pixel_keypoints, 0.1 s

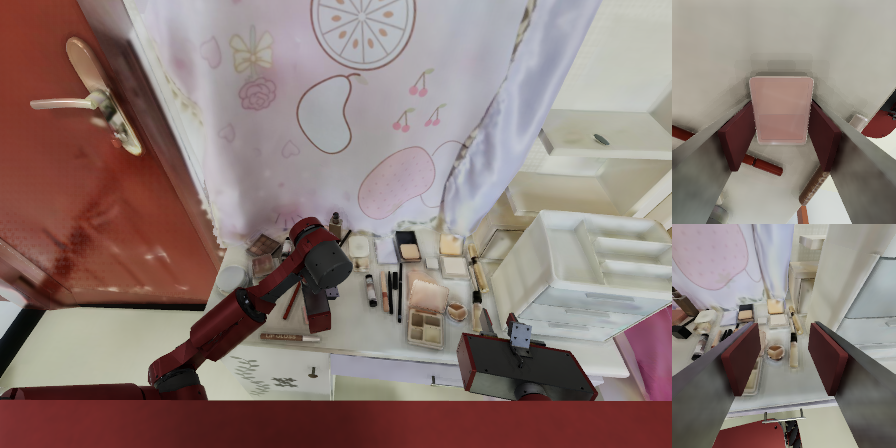R 287 170 566, 17 -41 90, 98 14 -12, 40. L -49 201 738, -1 65 76, 23 74 -63, 41. Base. Head 0 50. Camera 708, 0 -65 -76

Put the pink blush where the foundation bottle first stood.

R685728500644639499676647501 L477590493481645497477614490 B500500500 E500500
